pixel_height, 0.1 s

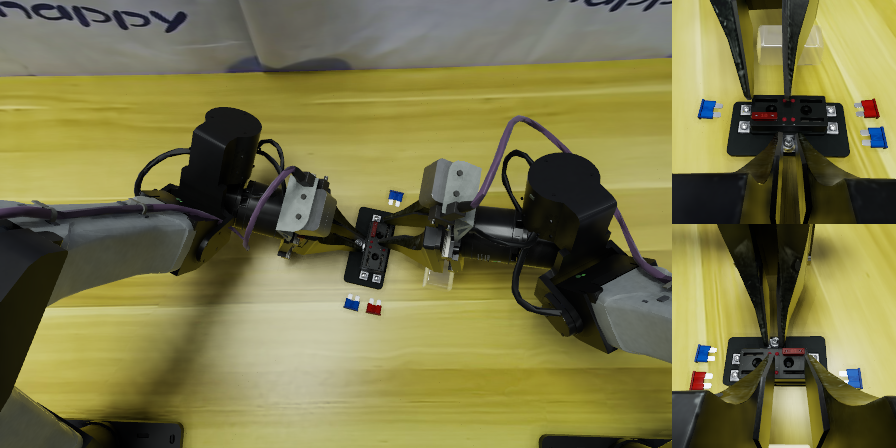R 52 555 124, -94 28 20, 22 5 97, 24. L 10 582 119, 95 22 -22, -22 -1 -97, 10. Camera 605, -2 97 23, 100 2 0

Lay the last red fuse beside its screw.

R382226060506501506499 L351242011497496505490
